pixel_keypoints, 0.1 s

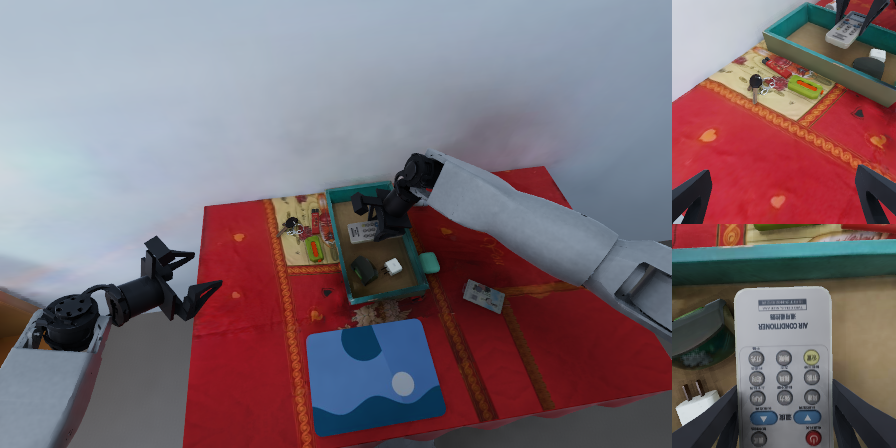R 97 12 820, -40 56 73, -17 -82 54, 53. L -259 90 644, 60 -26 76, 73 57 -38, 89. Base. Head -8 56. Camera 775, -1 -54 -84

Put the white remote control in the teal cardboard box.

R565463501541522505535493496 L303608501 B500500500
